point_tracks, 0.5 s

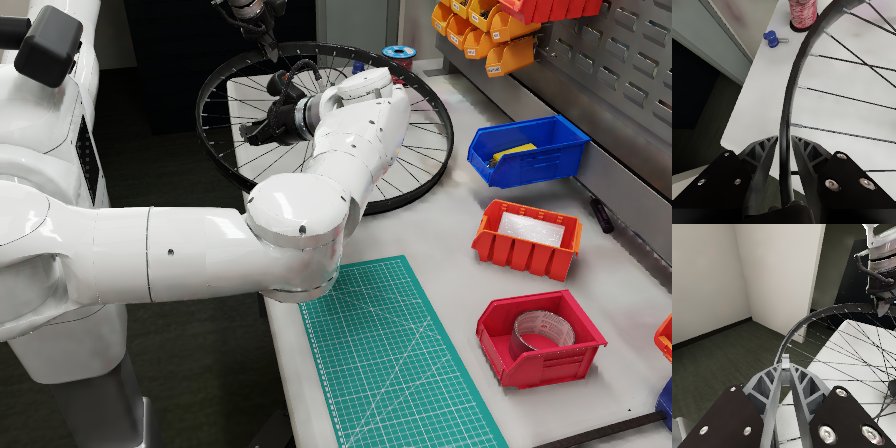R -151 -167 1041, -72 -2 69, 61 -50 62, 8. L -161 -409 1415, 23 47 85, 52 68 -52, 16. Camera 653, 0 -80 -60
0: (297.2, 124.5, 0.957)
1: (247.0, 134.4, 1.032)
2: (257.8, 128.3, 1.049)
10: (252.8, 19.5, 1.313)
11: (273.6, 61.2, 1.405)
12: (266.8, 53.4, 1.424)

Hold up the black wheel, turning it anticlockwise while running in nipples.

0: (297.1, 124.4, 0.957)
1: (248.5, 133.5, 1.035)
2: (256.2, 129.1, 1.047)
10: (252.1, 22.4, 1.321)
11: (272.2, 62.3, 1.417)
12: (268.4, 58.1, 1.427)
